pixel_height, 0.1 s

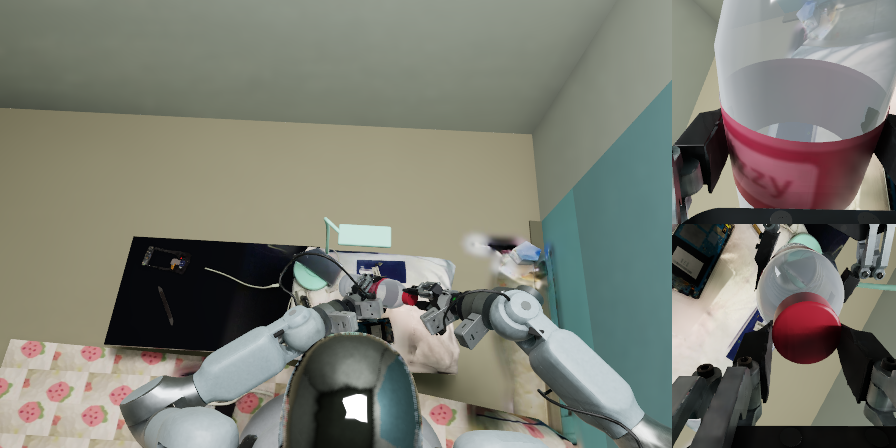R 181 1098 330, -57 74 35, -49 -65 58, 37. L 135 1178 370, 70 54 48, 16 53 -83, 73. Camera 1390, 0 90 43, 100 0 0

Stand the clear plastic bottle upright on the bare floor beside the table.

R409297291495506502463 L386291212500500500459
